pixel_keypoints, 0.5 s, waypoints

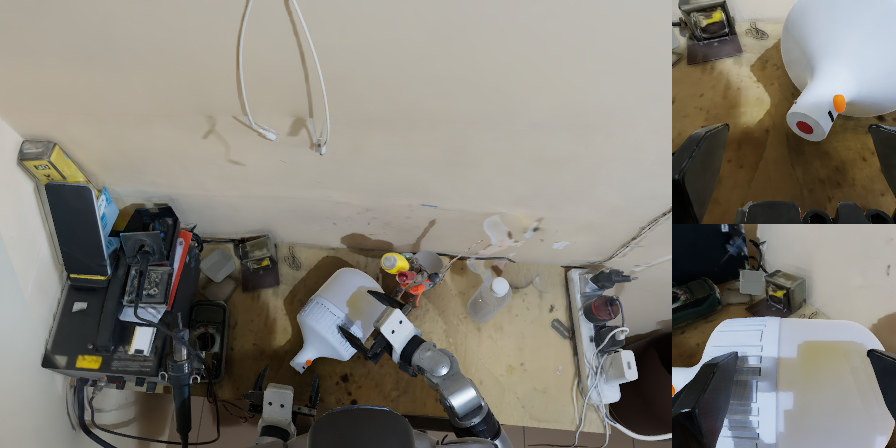R 39 153 993, -73 -44 53, 64 -72 28, 76. L -81 269 1019, 18 -66 73, 98 18 -8, 81. Camera 1117, 0 -39 -92

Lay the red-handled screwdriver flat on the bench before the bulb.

R593700490521663479552604467 L438820492483733490428716490
